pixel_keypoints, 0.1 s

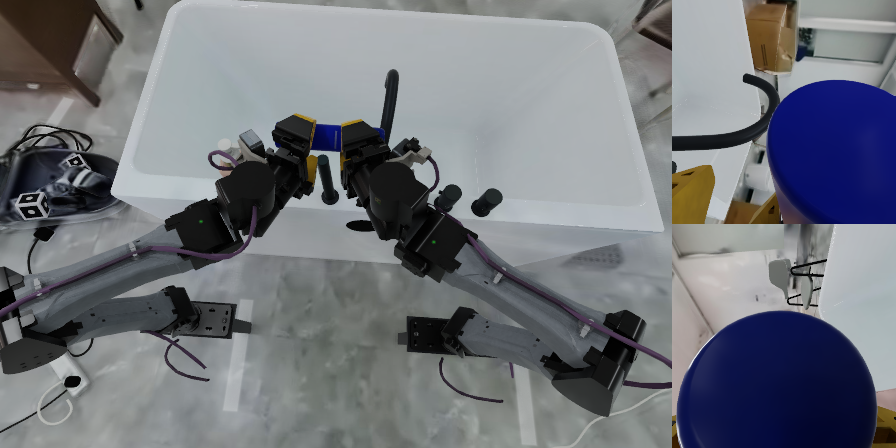R 20 -147 572, -36 -82 44, -2 48 88, 42. L -46 -141 587, 46 -76 45, 2 -50 -87, 84. Camera 837, 1 -33 -94

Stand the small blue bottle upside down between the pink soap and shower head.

R541454500513355509511387492 L438441487476333483479394480
